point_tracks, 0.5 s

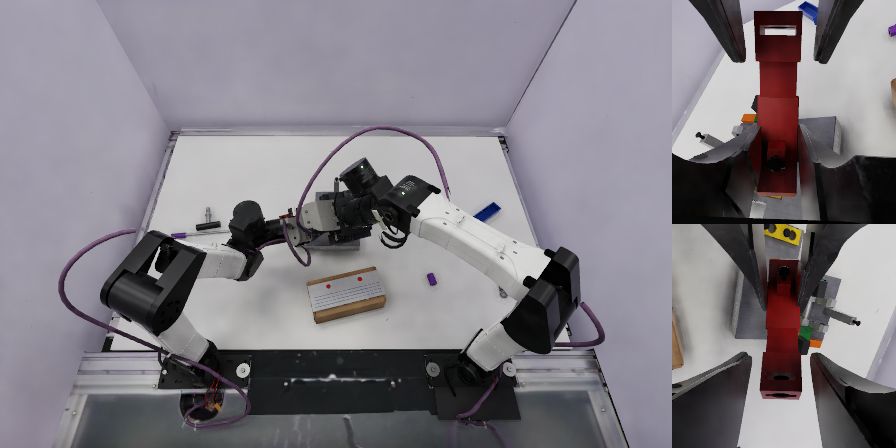R 18 -12 773, -51 14 85, -21 -98 3, 47. L -21 -3 824, 97 -19 15, 19 98 -4, 30. Camera 853, 1 -51 -86
0: (376.3, 209.7, 0.672)
1: (347.2, 233.2, 0.772)
2: (341.0, 204.3, 0.775)
10: (278.3, 232.0, 0.807)
11: (329.5, 232.7, 0.823)
12: (325.5, 212.5, 0.825)

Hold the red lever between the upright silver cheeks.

0: (375.2, 210.0, 0.672)
1: (346.0, 233.1, 0.773)
2: (340.1, 204.1, 0.775)
10: (278.6, 232.0, 0.805)
11: (328.8, 227.0, 0.822)
12: (327.2, 218.9, 0.823)
